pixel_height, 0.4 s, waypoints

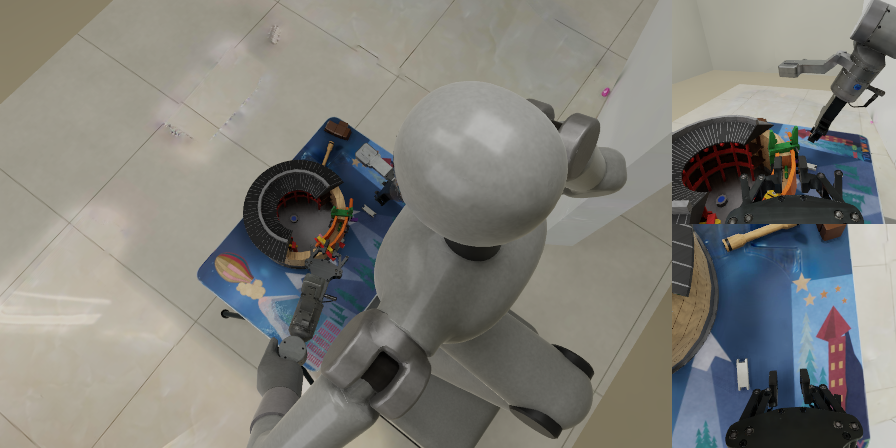R 121 1362 526, -23 90 36, 64 -13 76, 24. L -14 1245 335, 31 9 95, 95 0 -31, 17. Camera 1431, 0 95 30, 100 0 0

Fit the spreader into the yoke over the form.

R381212060477501496501 L331248186500500500501
